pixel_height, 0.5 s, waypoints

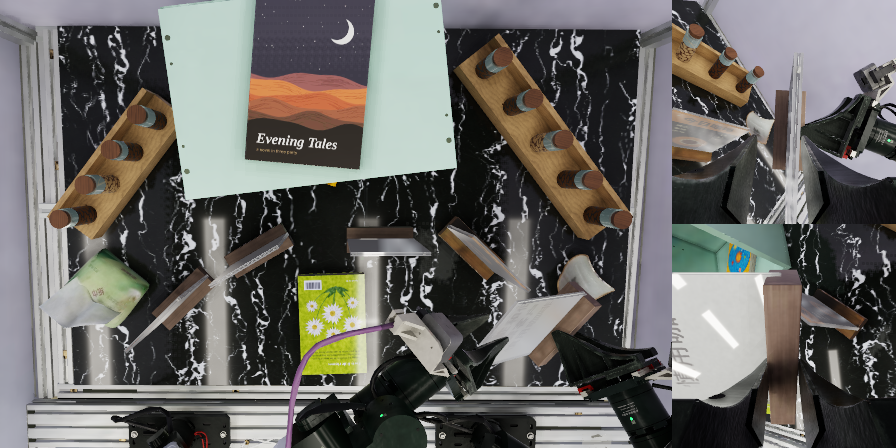R 341 726 -233, -33 50 80, 76 64 -8, 23. L 203 644 -200, 80 15 58, 51 -67 -54, 36. Camera 1006, 1 100 -10, 100 -1 0

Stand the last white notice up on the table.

R567335280500500500477 L497333369502501498499
